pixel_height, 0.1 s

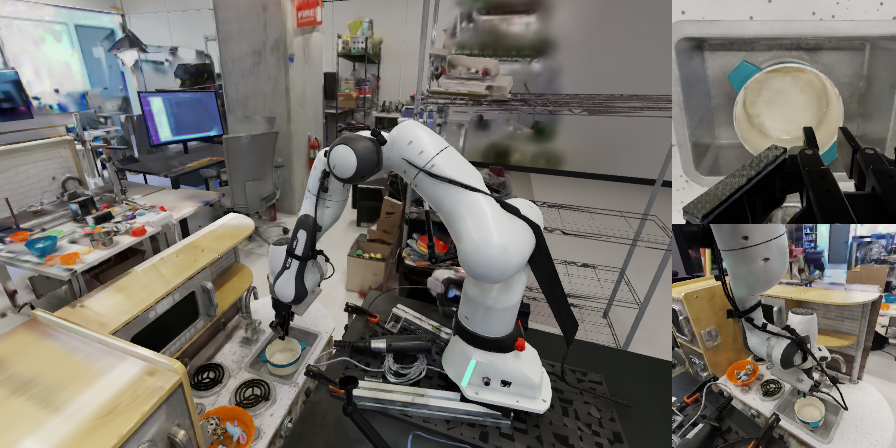R -172 802 877, -5 100 -3, -37 -4 -93, 22. Camera 894, 0 42 91, 100 0 0

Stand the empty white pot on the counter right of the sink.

R288328083502498496501
